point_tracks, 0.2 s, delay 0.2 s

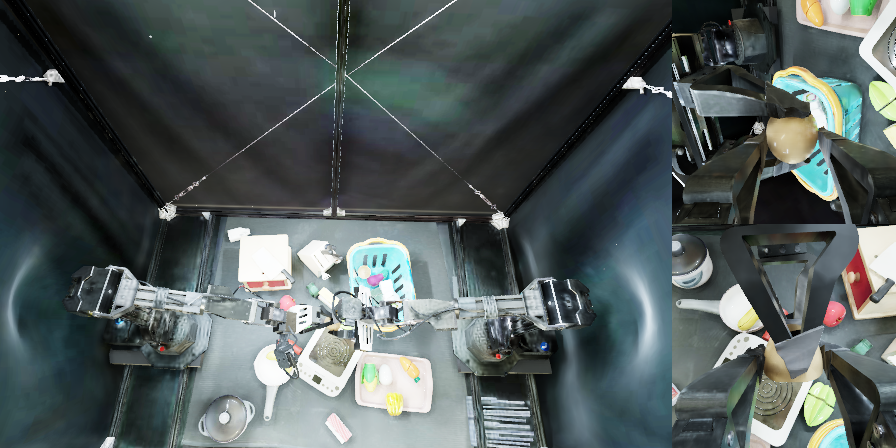R -9 251 997, -81 24 54, 2 -90 44, 38. L -11 247 992, 81 28 52, -59 34 73, 39. Camera 1256, 2 -44 -90
0: (373.0, 317.3, 0.932)
1: (332.2, 334.4, 0.984)
2: (332.8, 311.4, 1.010)
10: (290.4, 314.1, 0.930)
11: (324.8, 323.5, 1.014)
12: (338.4, 319.8, 0.971)

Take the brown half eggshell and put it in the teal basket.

0: (373.4, 317.2, 0.931)
1: (332.3, 332.1, 0.984)
2: (332.7, 313.2, 1.005)
10: (289.4, 314.1, 0.929)
11: (321.8, 324.0, 1.021)
12: (339.9, 319.1, 0.963)
